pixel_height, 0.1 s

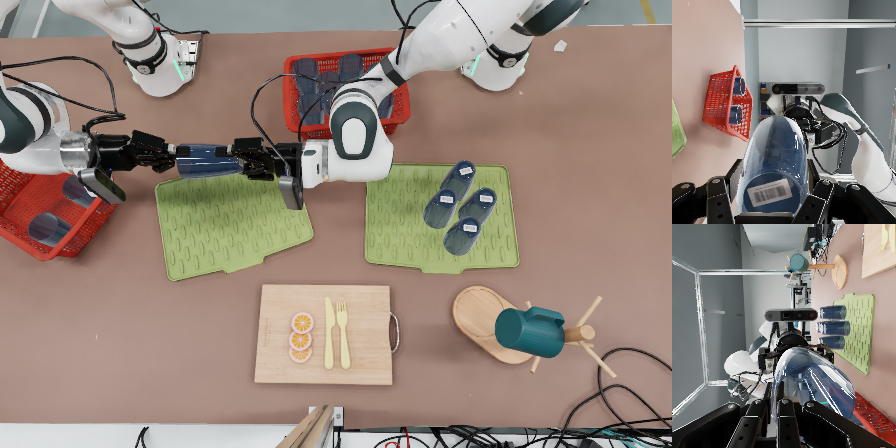R -333 709 429, 100 3 0, -3 100 0, 8. L -263 742 429, -100 1 3, -1 -100 0, 66. Camera 1040, -3 93 35, 100 3 0

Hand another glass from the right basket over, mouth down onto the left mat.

R187151331500498500528 L223160298500500500459
